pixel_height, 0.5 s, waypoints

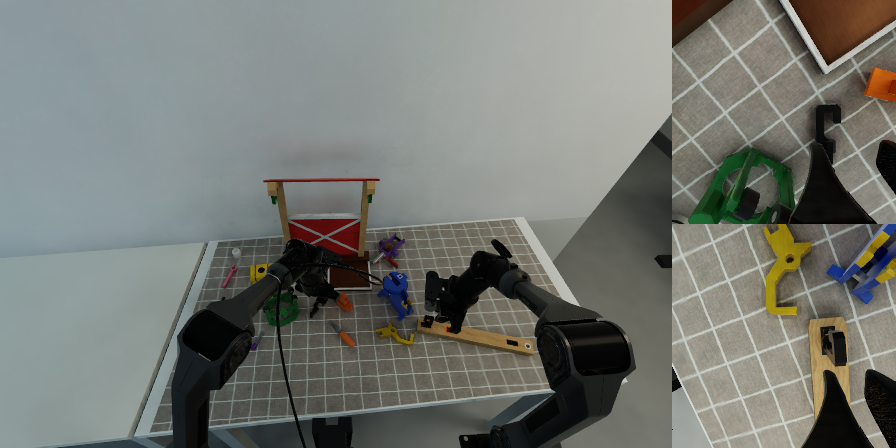R 261 803 409, -24 97 6, 21 -1 98, 18. L -53 823 475, 9 99 14, 86 -1 -52, 40. Camera 889, 0 75 67, 100 0 0

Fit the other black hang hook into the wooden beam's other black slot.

R439314087500500501499 L318297055500500501501
